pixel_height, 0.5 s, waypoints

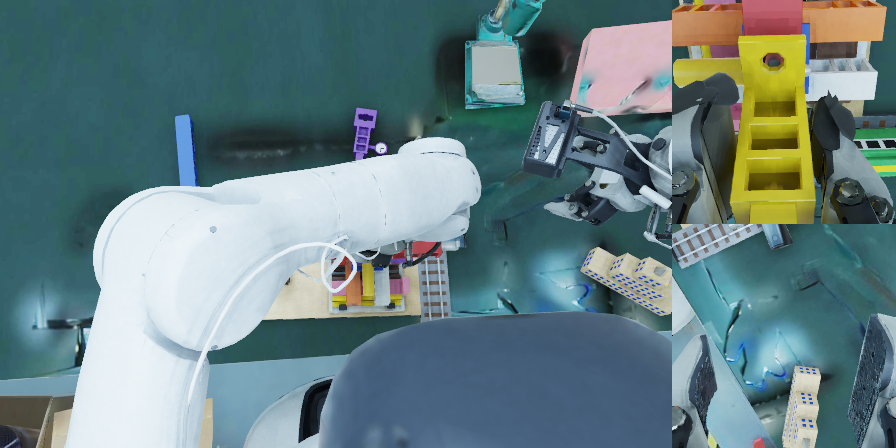R 265 650 225, -38 90 20, 37 -6 93, 63. L 44 853 202, -27 96 -1, -2 0 100, 28. Camera 1050, 0 97 26, 100 0 0

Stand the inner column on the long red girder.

R561183399500500500501 L367242195501500493494
